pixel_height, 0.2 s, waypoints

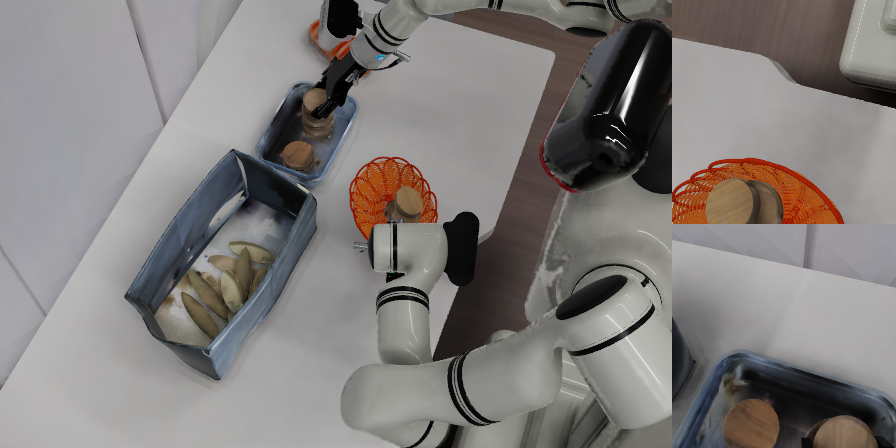R -30 1147 934, -53 85 3, 7 0 100, 48. L 89 1188 661, 5 88 47, -10 47 -88, 6. Camera 1227, 0 86 52, 100 0 0

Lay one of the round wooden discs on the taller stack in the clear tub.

R320100078500499499513 L397254039500500500494
